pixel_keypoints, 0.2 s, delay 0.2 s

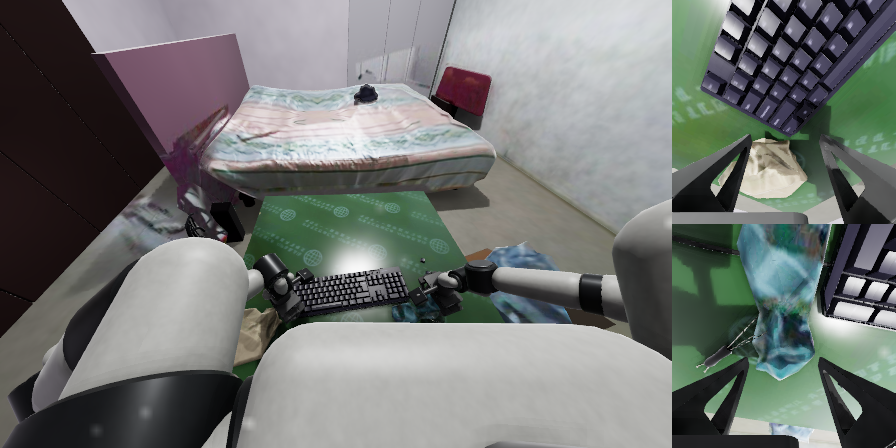R 326 258 671, 2 71 70, -32 -66 68, 85. L -156 270 648, 3 70 72, 70 50 -51, 83. Base. Camera 695, -1 -71 -71

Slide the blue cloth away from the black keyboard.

R607590515604637519587598508 L443599500463644496442607504 B500500500
